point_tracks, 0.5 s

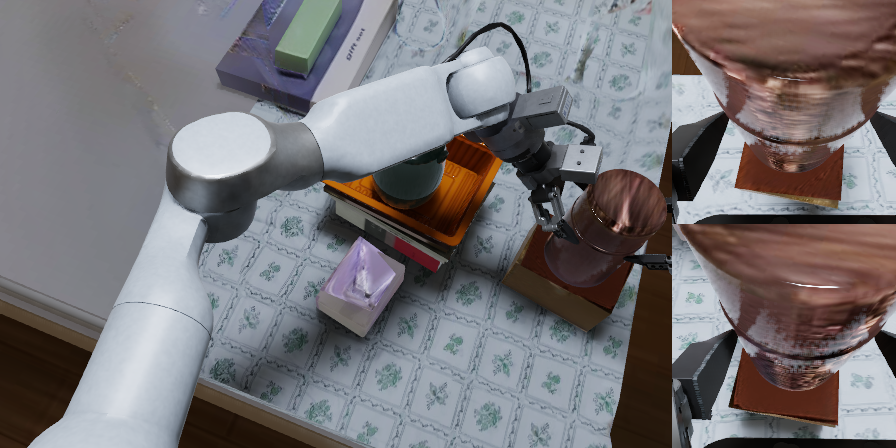R 440 14 872, -67 3 74, 41 -82 41, 88. L 372 -10 887, 67 56 48, -39 82 -42, 92. Camera 1010, 0 -45 -89
0: (727.1, 232.3, 0.784)
1: (625.0, 264.2, 0.850)
2: (640.2, 204.4, 0.894)
10: (542.7, 168.7, 0.830)
11: (575.1, 248.2, 0.864)
12: (590.6, 187.5, 0.911)

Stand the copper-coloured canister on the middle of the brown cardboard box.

0: (729.4, 231.9, 0.782)
1: (626.4, 267.9, 0.845)
2: (641.5, 201.3, 0.893)
10: (543.2, 165.5, 0.824)
11: (575.0, 247.8, 0.856)
12: (593.2, 183.4, 0.905)
